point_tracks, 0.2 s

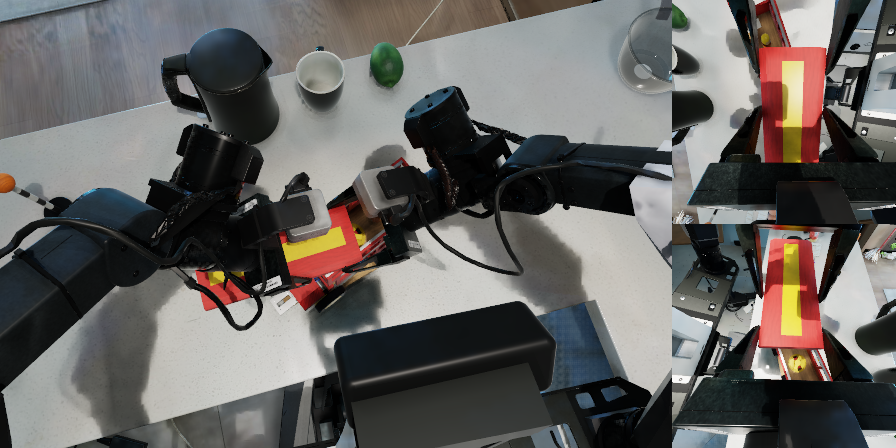R 11 15 561, -82 39 42, -29 -92 28, 76. L -48 31 549, 49 10 86, 29 92 -27, 76. Camera 816, 0 -27 -96
0: (432.7, 196.3, 0.511)
1: (356.3, 272.5, 0.547)
2: (333.8, 201.2, 0.575)
10: (227.6, 242.4, 0.445)
11: (307.1, 286.7, 0.536)
12: (286.4, 213.3, 0.562)

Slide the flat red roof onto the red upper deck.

0: (432.7, 196.8, 0.511)
1: (351.3, 257.0, 0.554)
2: (338.5, 216.4, 0.569)
10: (228.8, 243.4, 0.445)
11: (303.5, 271.3, 0.541)
12: (291.6, 229.2, 0.556)
